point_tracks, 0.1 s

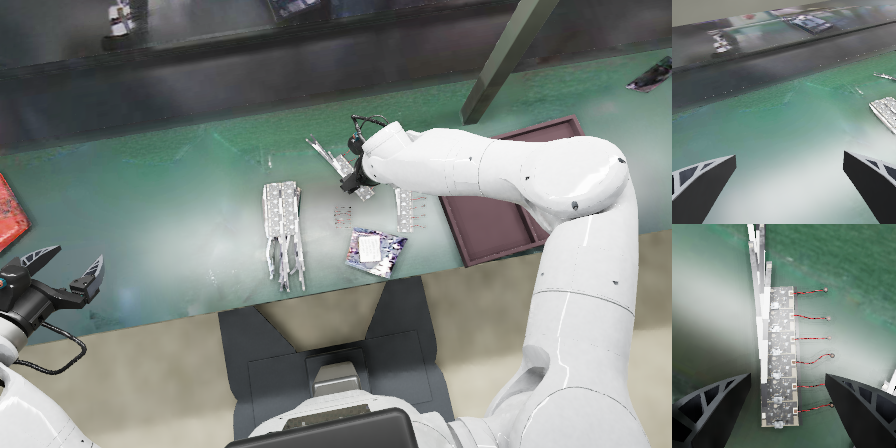R 64 -110 972, -17 2 99, 81 -57 15, 59. L -465 58 734, 17 -60 78, 98 21 -5, 90. Camera 958, 0 -26 -97
0: (376.4, 170.2, 0.853)
1: (349.6, 186.9, 0.966)
2: (376.0, 168.5, 0.977)
10: (26.5, 307.5, 0.641)
11: (106.2, 263.1, 0.732)
12: (48.2, 249.9, 0.737)

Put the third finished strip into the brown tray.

0: (374.5, 171.4, 0.863)
1: (348.4, 187.6, 0.975)
2: (374.1, 169.6, 0.987)
